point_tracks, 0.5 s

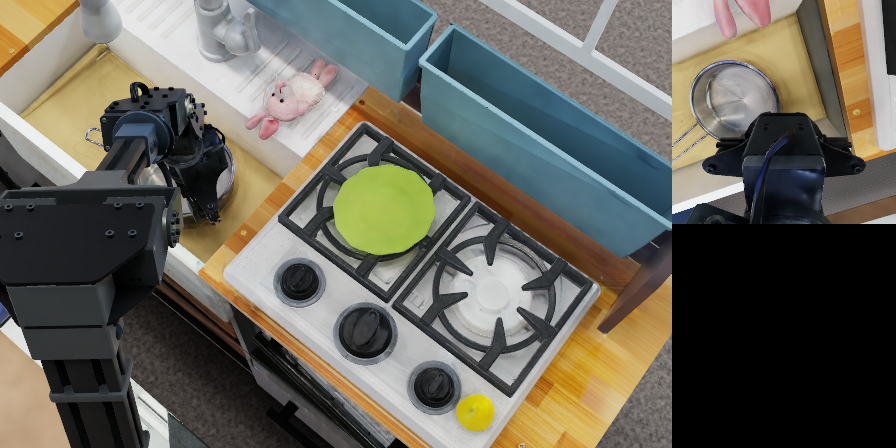R -140 -26 851, 2 44 90, 51 77 -39, 26. Camera 753, 0 -38 -93
0: (176.3, 135.4, 0.743)
1: (188.6, 181.5, 0.859)
2: (208.8, 215.6, 0.842)

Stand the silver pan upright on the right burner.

0: (176.9, 137.7, 0.747)
1: (188.6, 184.1, 0.863)
2: (208.5, 218.1, 0.845)
